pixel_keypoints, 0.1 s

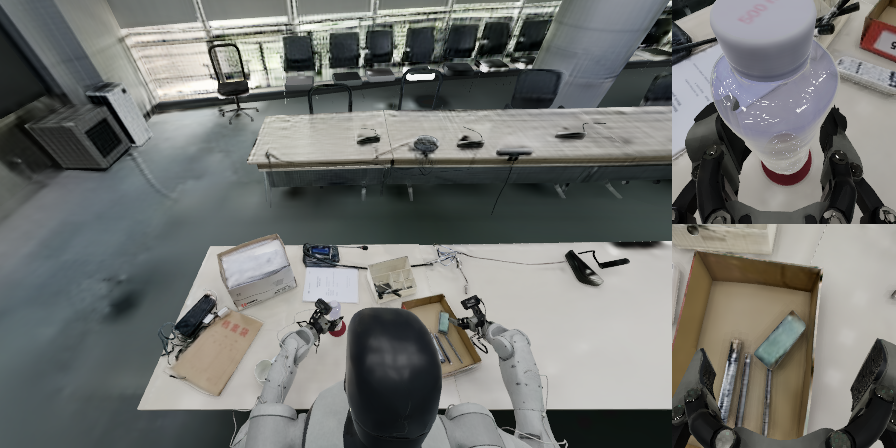R 542 391 1161, -30 -13 95, 93 -28 25, 120. L -3 395 1182, 63 -30 72, 75 48 -46, 64. Camera 1305, -2 -68 -73

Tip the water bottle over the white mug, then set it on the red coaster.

L482655506503636514496627498
